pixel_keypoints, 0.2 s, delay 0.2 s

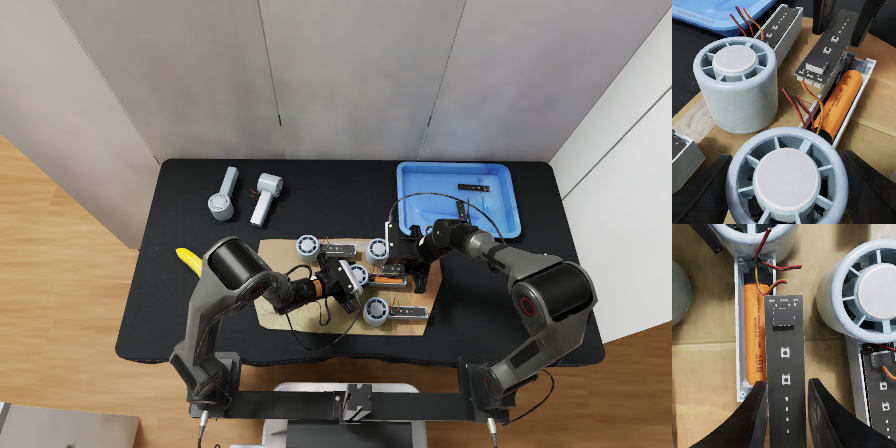R 168 109 1005, -28 42 86, 1 -90 44, 20. L 54 130 1019, 75 -12 65, 47 78 -41, 59. Camera 1013, 0 -46 -89

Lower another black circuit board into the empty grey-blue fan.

R584545499561579500561560497 L485593500525587508518568492
